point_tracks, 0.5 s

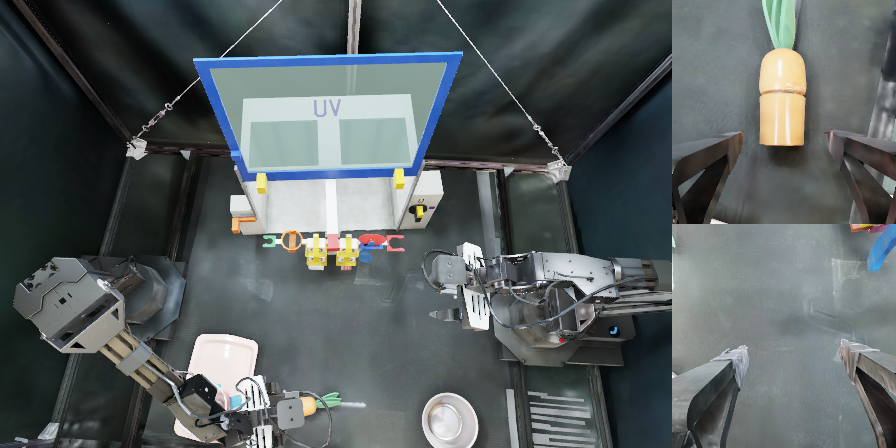R 190 142 792, -57 31 76, 6 -91 42, 61. L -116 403 874, 42 29 86, 17 91 -39, 61. Camera 1000, 1 -39 -92
0: (486.2, 284.5, 0.701)
1: (434.6, 317.6, 0.775)
2: (433.0, 276.6, 0.809)
10: (248.6, 418.1, 0.771)
11: (284.6, 432.2, 0.858)
12: (280.0, 391.1, 0.890)

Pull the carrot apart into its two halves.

0: (485.3, 283.6, 0.700)
1: (433.2, 316.7, 0.774)
2: (431.7, 275.1, 0.808)
10: (253.4, 417.0, 0.785)
11: (288.6, 430.6, 0.873)
12: (284.2, 389.8, 0.903)
